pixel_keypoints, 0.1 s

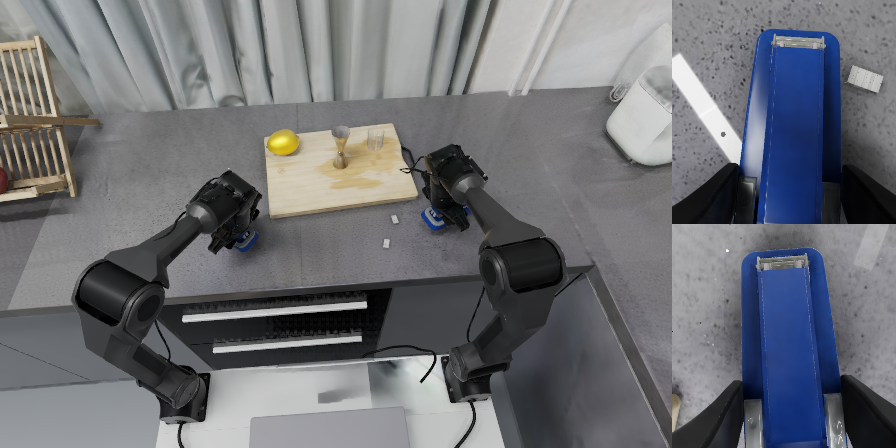R 256 -27 904, 24 39 89, 43 78 -46, 56. L -231 18 883, -22 34 91, 51 -76 41, 56. Camera 781, -1 -56 -83

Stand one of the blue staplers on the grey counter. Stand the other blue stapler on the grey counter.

R613452510615477495620495515 L398488518398507503390525520
